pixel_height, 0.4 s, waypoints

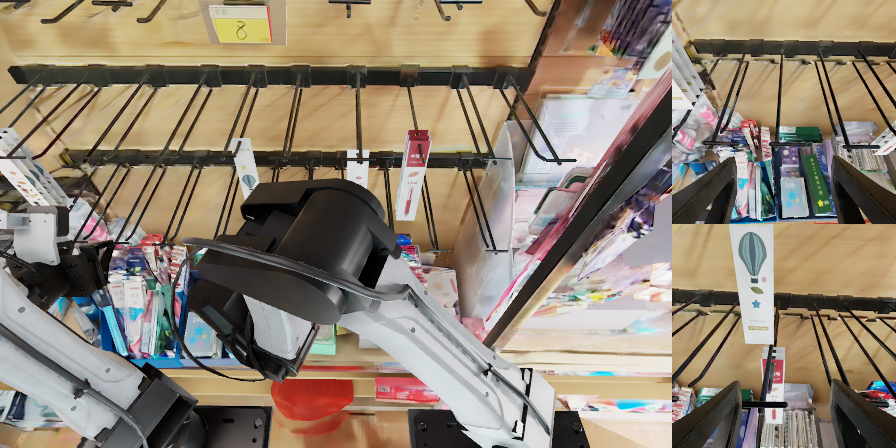R -125 553 383, 0 19 98, 100 -5 1, 61. L -398 511 353, 1 45 89, 100 -2 0, 63. Camera 1051, -1 79 61, 100 1 0

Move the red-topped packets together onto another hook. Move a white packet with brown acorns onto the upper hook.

R293285404490503506501 L054237531505501502499
